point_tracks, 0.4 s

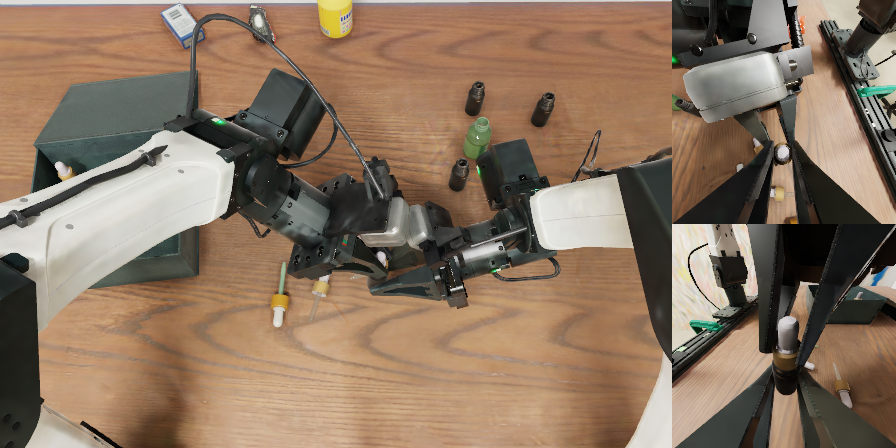R 49 61 664, -94 28 18, -17 -87 46, 22. L 45 39 624, 73 46 50, -19 85 -49, 19. Camera 711, -5 -44 -90
0: (483.0, 248.3, 0.642)
1: (382.8, 294.3, 0.654)
2: (375.3, 260.7, 0.674)
10: (291.8, 207.9, 0.564)
11: (375.5, 276.6, 0.615)
12: (381.3, 244.7, 0.633)

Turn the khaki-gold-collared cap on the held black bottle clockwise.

0: (483.5, 248.1, 0.642)
1: (382.4, 289.2, 0.658)
2: (376.9, 264.9, 0.672)
10: (314.4, 179.3, 0.583)
11: (376.0, 270.2, 0.622)
12: (390.2, 253.7, 0.630)
